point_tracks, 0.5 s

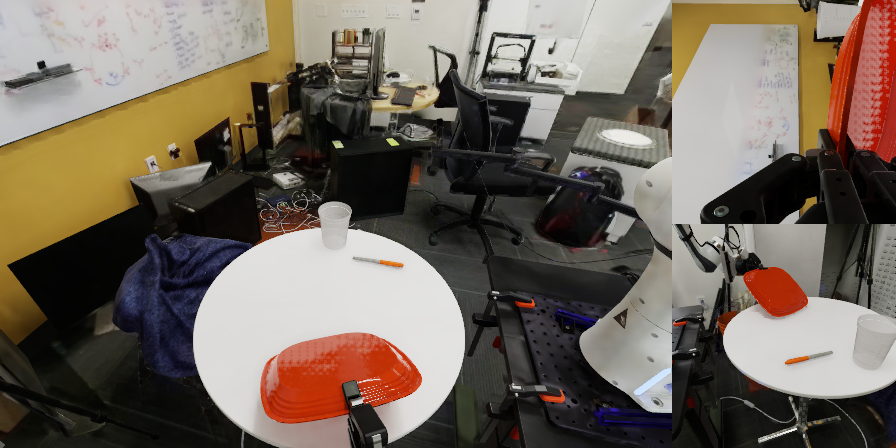R 21 234 453, -27 -59 76, -3 79 61, 7. Camera 601, 1 -81 -58
0: (384.6, 499.9, 0.362)
1: (351.7, 388.3, 0.445)
2: (350.6, 397.8, 0.461)

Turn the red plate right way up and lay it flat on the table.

0: (386.1, 446.9, 0.365)
1: (349.8, 349.7, 0.452)
2: (349.3, 358.1, 0.464)
